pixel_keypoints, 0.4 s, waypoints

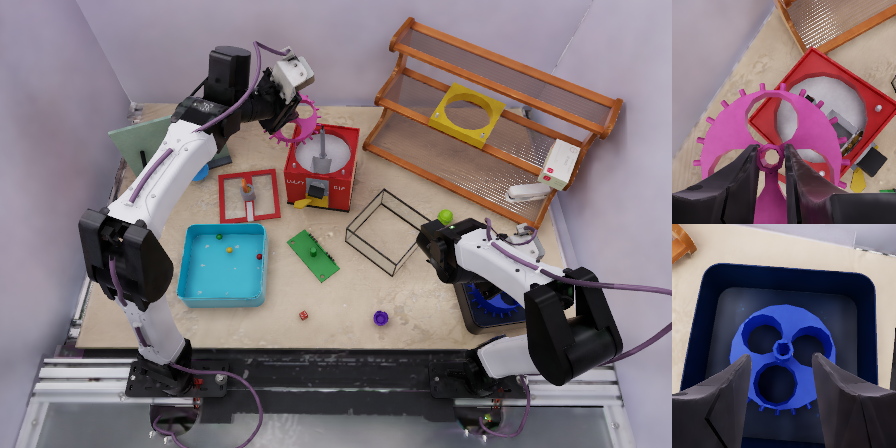R 353 104 921, 87 3 49, 24 85 -47, 46. L -88 -232 890, 65 -30 70, 53 84 -13, 19. Camera 963, 2 -48 -88

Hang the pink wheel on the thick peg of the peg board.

R626576500660551502675598498 L353398517405368507401354493
